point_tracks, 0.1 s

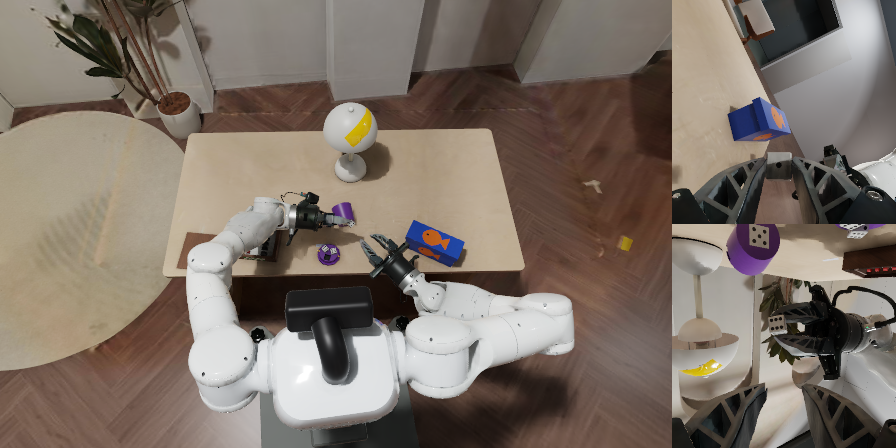R 96 43 1207, -66 -67 33, -75 61 -26, 33. L 34 -3 1266, 99 10 10, 10 -6 -99, 17. Camera 1251, 0 -47 -88
0: (397.5, 267.6, 1.167)
1: (375.1, 233.2, 1.214)
2: (362.0, 244.3, 1.200)
10: (308.3, 219.4, 1.255)
11: (347.8, 222.8, 1.248)
12: (346.2, 223.6, 1.285)

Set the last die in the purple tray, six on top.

0: (392.4, 259.7, 1.179)
1: (366.3, 228.2, 1.221)
2: (354.6, 241.2, 1.208)
10: (301.4, 222.0, 1.253)
11: (340.6, 221.9, 1.245)
12: (340.4, 223.3, 1.267)
